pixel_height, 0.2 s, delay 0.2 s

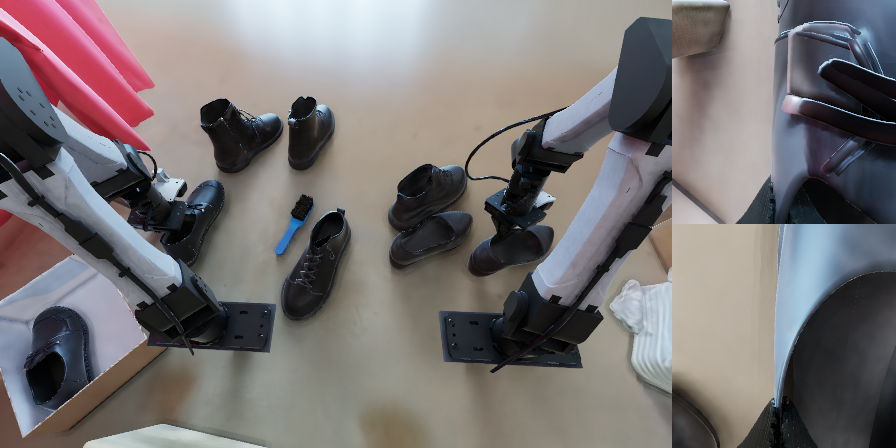R 366 643 304, 9 97 -22, 51 -24 -83, 4. L -419 621 319, -18 98 5, 98 19 -4, 6. Camera 705, -4 89 46, 100 4 0

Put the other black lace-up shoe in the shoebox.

R512219106505500498496 L163218111508497504494
